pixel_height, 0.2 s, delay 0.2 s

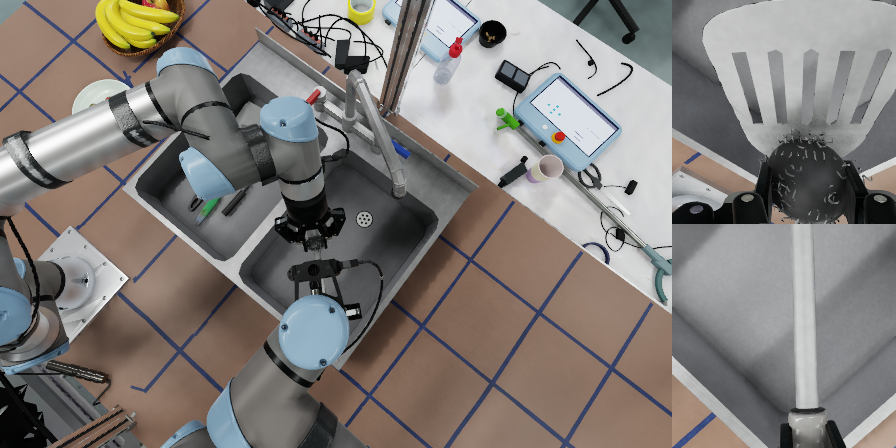R -23 685 -61, 0 100 -2, 99 0 17, 20. L -48 697 83, 7 88 -47, 99 0 15, 39. Camera 976, -1 98 18, 100 1 0

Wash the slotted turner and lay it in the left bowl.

R326314291500500500480 L313229282499500499461
